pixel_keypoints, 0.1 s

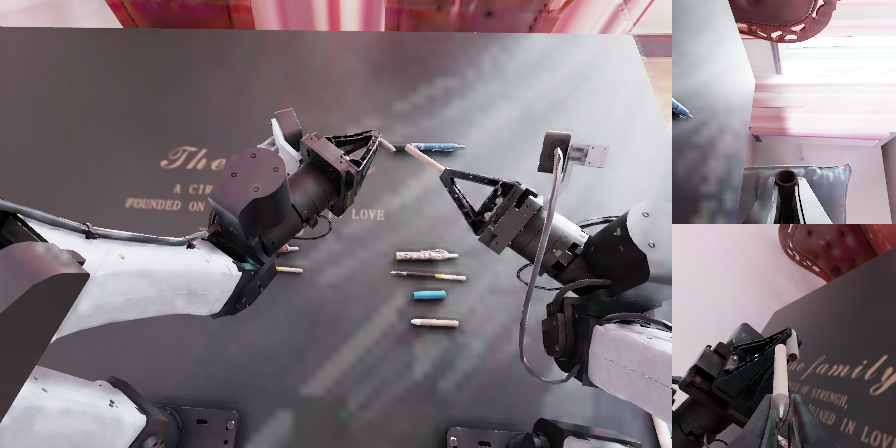R 136 -52 439, -74 -60 32, 48 -13 87, 9. L 43 -105 487, 69 -63 35, 2 -47 -88, 9. Camera 557, -3 -42 -91

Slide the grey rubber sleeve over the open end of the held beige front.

R712528500616433509619432491 L467454481537352471536371465
